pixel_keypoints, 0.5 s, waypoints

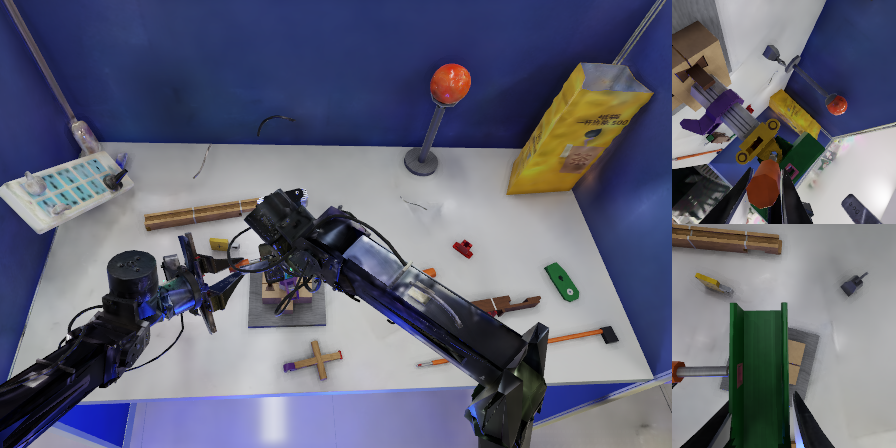R -76 55 754, -22 8 97, 94 -24 23, 34. L -164 72 761, 67 -31 68, -17 -95 -27, 16. Camera 853, 8 -54 -84

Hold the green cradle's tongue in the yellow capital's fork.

R465548500442554502467544499 L344605504406552507409571502
